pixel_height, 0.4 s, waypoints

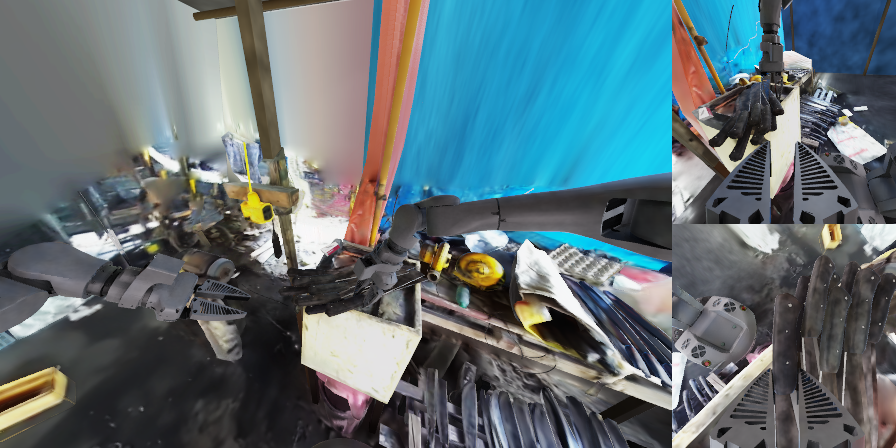R 81 537 433, -32 94 7, -44 -21 87, 36. L -240 424 323, 82 55 19, 15 13 -98, 36. Base. Camera 563, 0 50 87, 100 0 0

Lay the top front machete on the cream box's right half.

R362299028499500500480
